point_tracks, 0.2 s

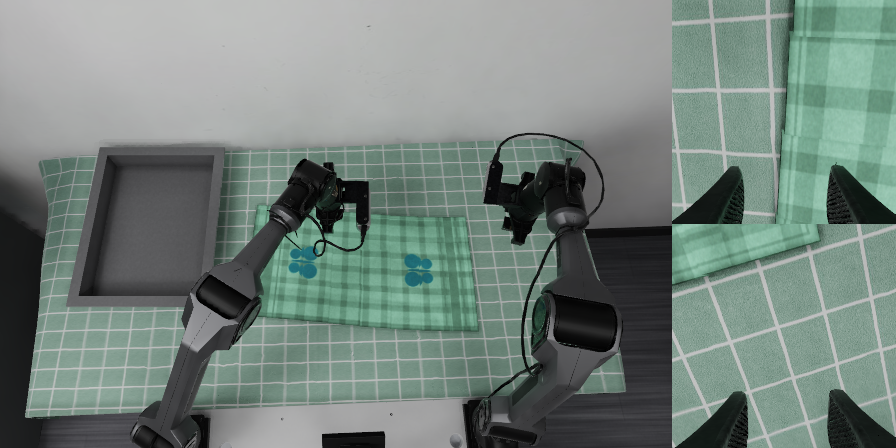R 360 -13 1004, -1 26 97, 24 -94 25, 35. L -3 -43 1054, 16 15 98, -1 99 -15, 35. Camera 1046, 0 -38 -93
0: (532.8, 200.1, 0.888)
1: (507.4, 230.4, 0.997)
2: (511.4, 205.4, 1.011)
10: (324.7, 192.9, 0.937)
11: (334.4, 216.9, 1.050)
12: (334.7, 192.2, 1.058)

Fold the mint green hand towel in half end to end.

0: (521.5, 194.6, 0.898)
1: (498.4, 225.0, 1.008)
2: (501.4, 200.5, 1.021)
10: (307.6, 188.5, 0.938)
11: (316.5, 213.4, 1.052)
12: (317.2, 188.6, 1.060)
